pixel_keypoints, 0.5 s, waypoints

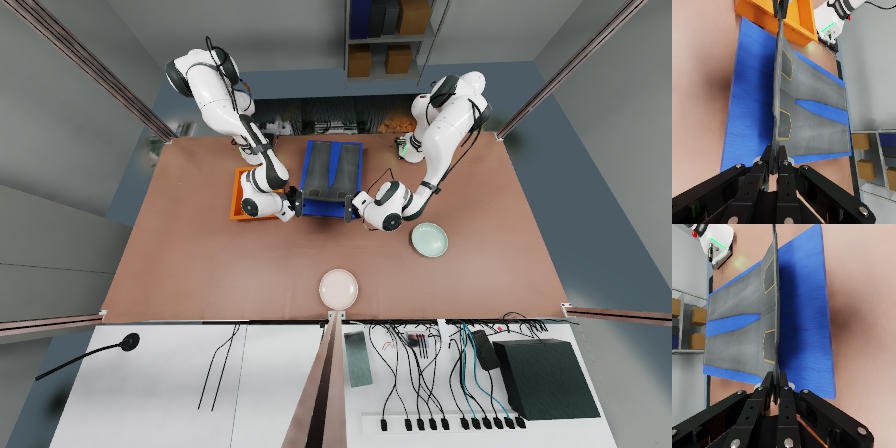R -186 -135 977, 33 -21 92, -7 97 25, 12. L 84 -110 942, -30 -30 90, 5 -95 -30, 12. Camera 1051, -2 -34 -94

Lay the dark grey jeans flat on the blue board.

R453480525467469518466474516 L522487550514474546513479542
